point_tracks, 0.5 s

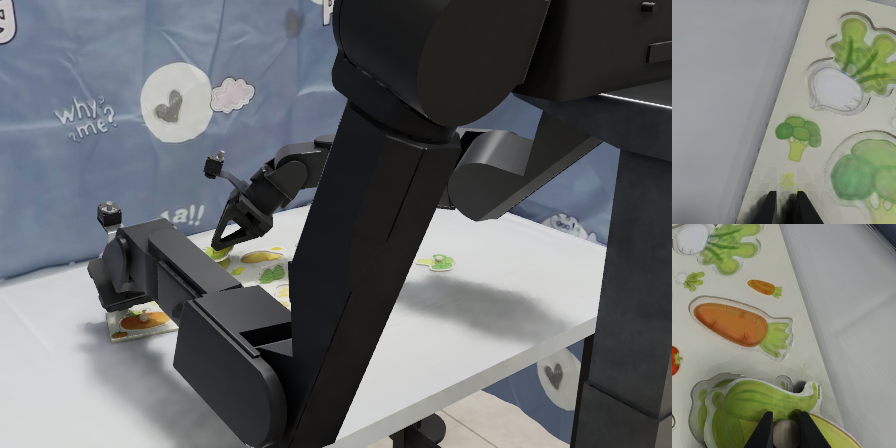R -186 28 1205, -70 68 20, -9 -37 93, 12. L -302 107 1068, -41 47 78, 80 -22 56, 9. Camera 510, 0 -93 -37
0: (271.0, 189.3, 1.181)
1: (218.5, 245.5, 1.190)
2: (219.5, 237.8, 1.219)
10: (138.6, 263.1, 0.974)
11: (130.9, 297.2, 1.076)
12: (111.0, 303.0, 1.060)

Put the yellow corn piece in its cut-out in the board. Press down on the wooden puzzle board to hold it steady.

0: (269.8, 196.0, 1.178)
1: (217.7, 251.0, 1.193)
2: (218.4, 246.1, 1.212)
10: (139.3, 267.6, 0.976)
11: (133.1, 302.5, 1.077)
12: (112.6, 308.8, 1.061)
